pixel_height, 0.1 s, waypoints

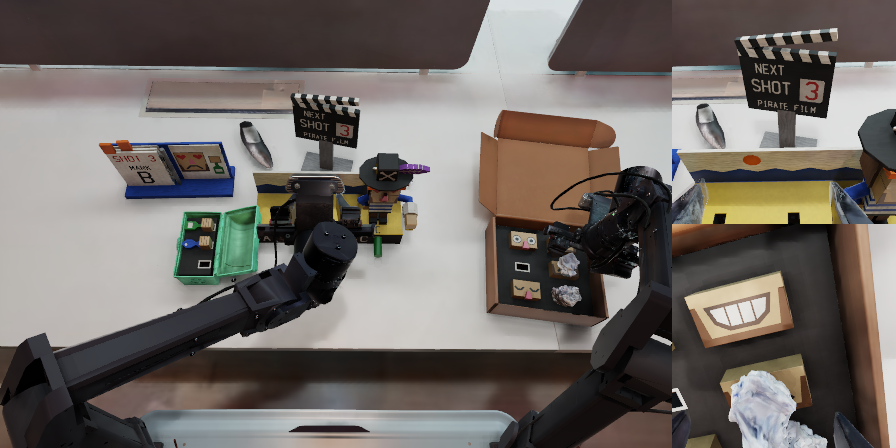R 454 789 332, 2 100 7, 92 1 -39, 70. L -21 628 374, 1 30 95, 100 -1 -1, 56. Camera 876, 1 89 46, 100 -1 0

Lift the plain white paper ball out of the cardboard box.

R570264072500499501499 L317196249501500500499
